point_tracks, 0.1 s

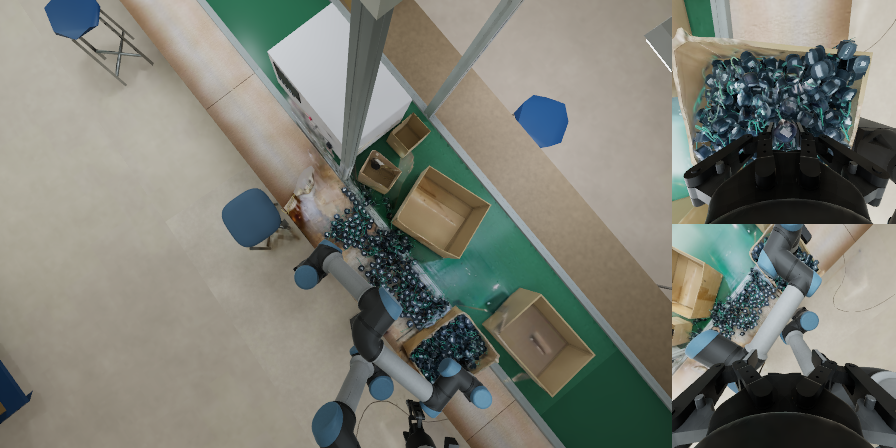R 216 582 800, 0 6 100, -11 99 -6, 85. L 558 672 1279, 6 9 99, -80 60 -1, 33. Camera 1510, 0 -5 -100
0: (421.1, 449.6, 0.680)
1: (409.8, 400.1, 0.803)
2: (406.6, 436.4, 0.797)
10: (462.8, 376.2, 1.160)
11: (448.0, 367.5, 1.279)
12: (456.8, 360.9, 1.279)

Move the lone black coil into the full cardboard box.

0: (421.2, 449.6, 0.680)
1: (409.9, 400.1, 0.803)
2: (406.7, 436.4, 0.797)
10: (462.5, 377.3, 1.164)
11: (450.5, 366.5, 1.284)
12: (453.8, 364.0, 1.284)
